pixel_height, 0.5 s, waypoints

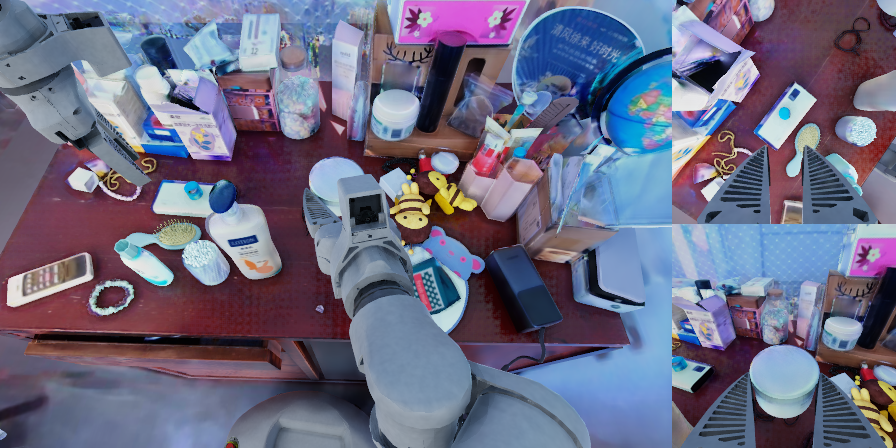R -1 439 294, -17 50 85, 98 1 19, 84. L -318 417 330, 7 100 5, 55 0 -84, 45. Base. Camera 567, -1 88 48, 100 1 0

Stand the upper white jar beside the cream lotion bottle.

R318250077500470499486 L134166150500500500501
